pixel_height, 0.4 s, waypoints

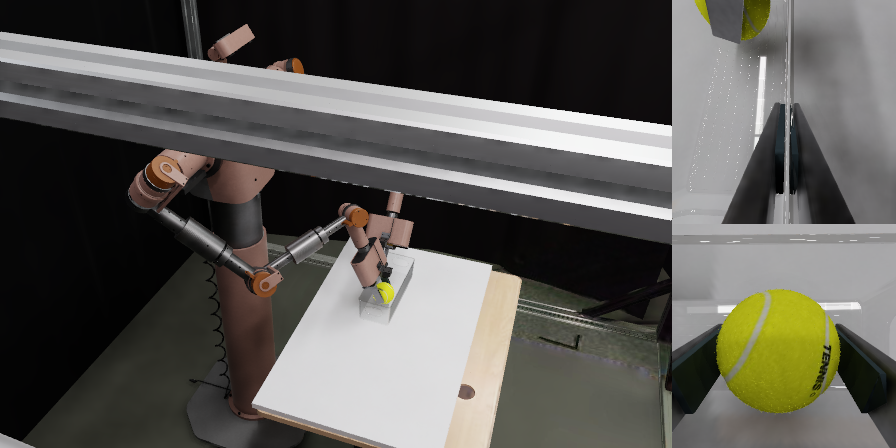R 145 1274 1494, 39 91 -16, -38 0 -92, 64. L 144 1272 1623, -22 76 -61, -92 4 38, 2. Camera 1328, 0 56 83, 100 0 0

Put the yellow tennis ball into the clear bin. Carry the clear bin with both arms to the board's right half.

R383296040500501500514 L381266056500500500498
